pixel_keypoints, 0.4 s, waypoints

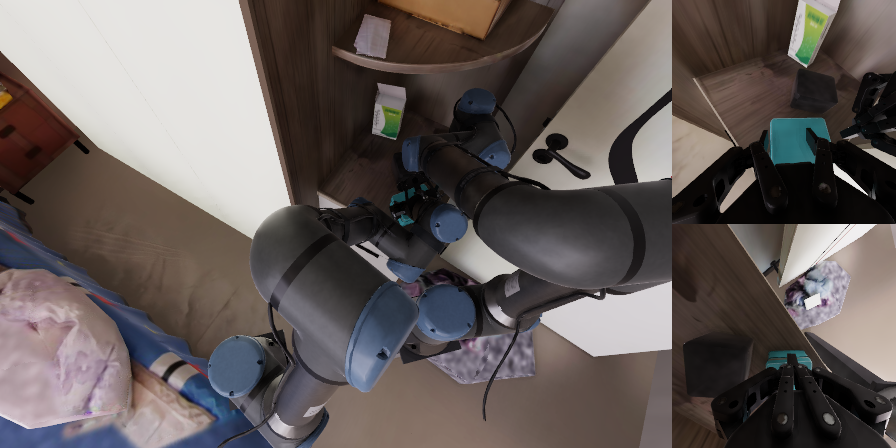R 311 -112 1028, -2 53 85, 40 78 -48, 1. L 206 -71 1004, -10 -24 97, 92 -40 -1, 59. Camera 1648, 0 -42 -91

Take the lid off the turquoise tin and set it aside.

R612412522599449517602453522 L581481523582460521555478521
